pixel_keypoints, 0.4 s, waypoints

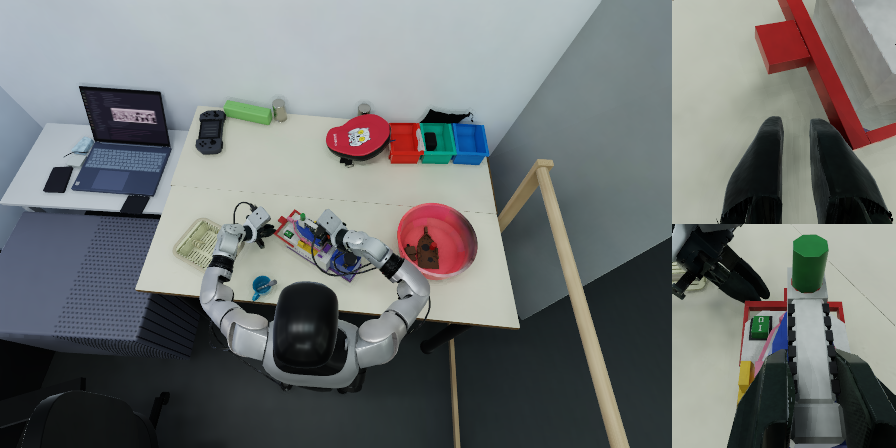R -62 11 1036, -74 -25 62, 56 -74 37, 20. L -208 17 1147, 60 -10 80, 61 70 -37, 11. Camera 1083, 2 -47 -88

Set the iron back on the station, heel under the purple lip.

R511527511478515513483505509 L408514500440513500434503500
